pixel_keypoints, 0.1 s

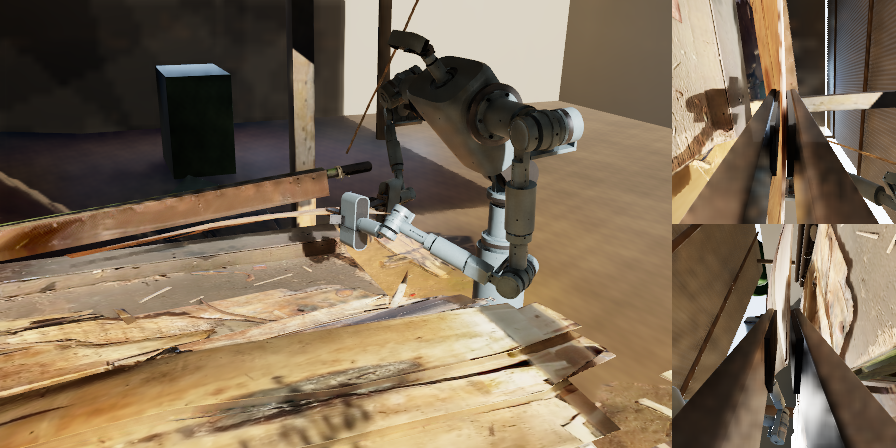R 114 -53 2264, -55 20 -81, -9 95 30, 9. L -14 -37 2064, -51 -21 84, 4 -97 -22, 4. Camera 906, 0 -94 -34

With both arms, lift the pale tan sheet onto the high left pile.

R551468496535473496534481495 L517494494497479495496486494
